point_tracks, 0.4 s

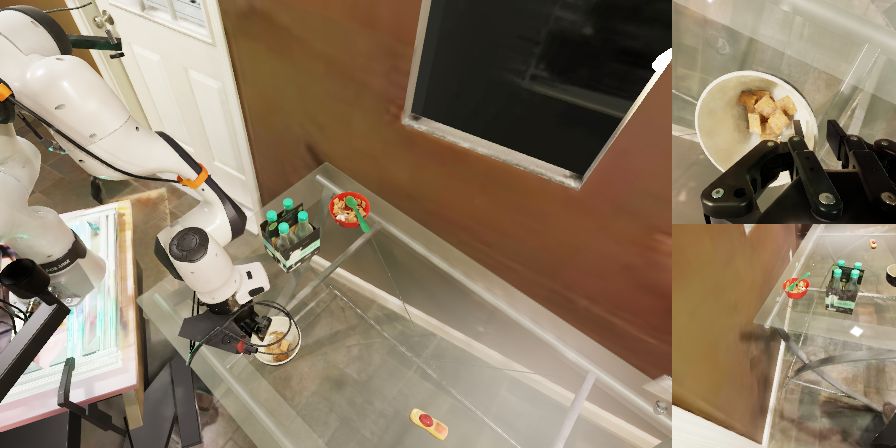R -188 256 937, 19 66 73, -92 -15 37, 29. Camera 949, 1 -61 -79
0: (236.4, 308.1, 0.850)
1: (264.3, 336.7, 0.928)
2: (246.6, 331.5, 0.946)

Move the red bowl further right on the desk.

0: (230.7, 301.2, 0.836)
1: (259.5, 330.8, 0.915)
2: (241.8, 325.7, 0.933)
